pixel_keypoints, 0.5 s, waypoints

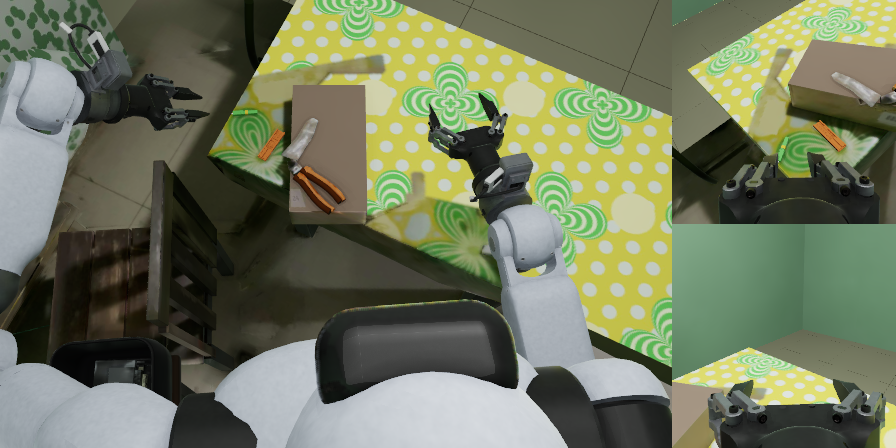R 207 -214 1020, -23 -81 54, 97 -22 7, 90. L -242 -211 1048, 56 -11 82, 41 90 -17, 33. Camera 1736, 0 -32 -95

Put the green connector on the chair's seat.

L361269582392331585391297588
